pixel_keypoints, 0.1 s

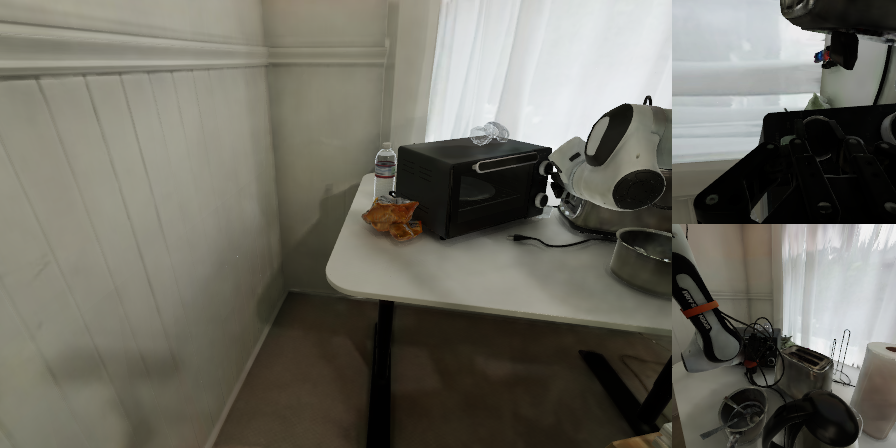R 567 -147 853, 22 -27 94, 0 96 28, 25. Camera 416, -1 -89 -45

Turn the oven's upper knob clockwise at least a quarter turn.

R734414504716402511710432506
